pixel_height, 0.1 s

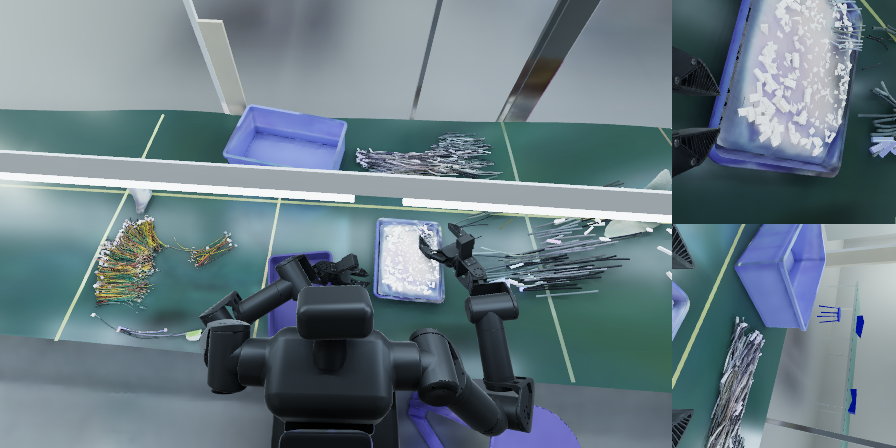R 326 1071 584, -37 30 88, 92 -5 40, 108. L 103 1257 465, 74 66 13, 17 0 -99, 30. Camera 1345, -1 87 49, 100 1 0

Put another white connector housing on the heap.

R433228275 L359279091499501507501
